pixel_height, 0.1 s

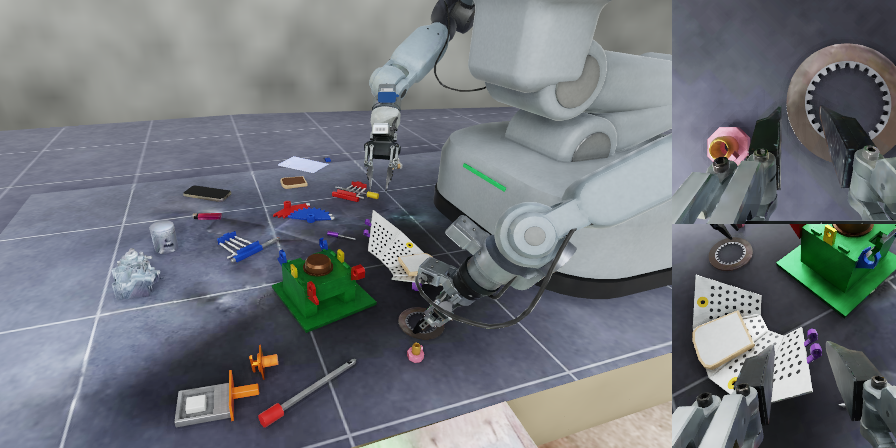R 106 413 958, -13 70 -70, -98 0 17, 37. L 163 558 616, -41 86 30, 59 0 81, 26. Camera 584, 0 48 88, 100 0 0

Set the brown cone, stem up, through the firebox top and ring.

R378186171500500500499 L420310066500496501499
